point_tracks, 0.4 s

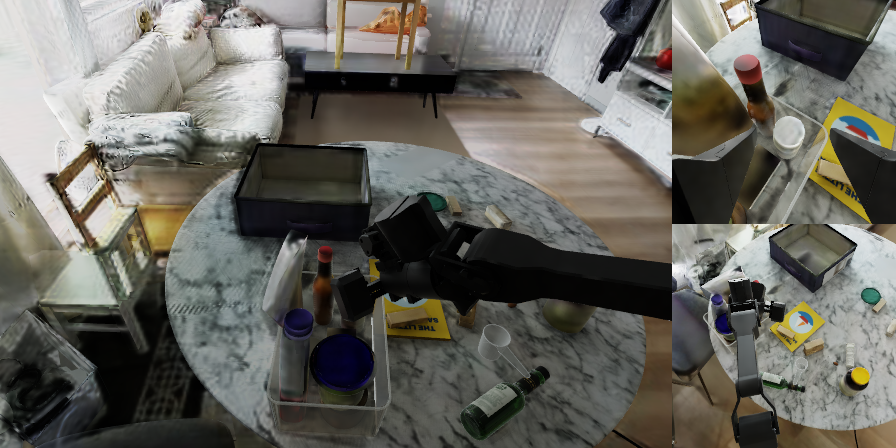R 53 85 623, -42 12 90, 84 -31 44, 67. Camera 608, 4 -78 -62
0: (413.8, 276.8, 0.516)
1: (346.5, 287.0, 0.604)
2: (389.7, 266.9, 0.642)

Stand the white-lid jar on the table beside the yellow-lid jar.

0: (409.5, 277.3, 0.519)
1: (348.7, 285.2, 0.613)
2: (383.7, 269.8, 0.643)
